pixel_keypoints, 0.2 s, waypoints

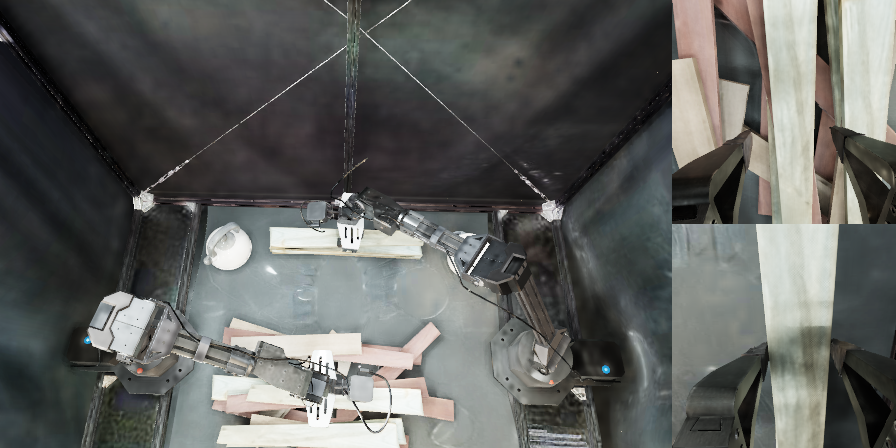R 18 33 1264, -24 40 88, 2 -91 42, 47. L -11 372 1068, 25 40 88, -4 91 -40, 62. Camera 1251, 0 -41 -91

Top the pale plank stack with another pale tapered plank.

R518489497506532499506503495 L482743501497783499499720502
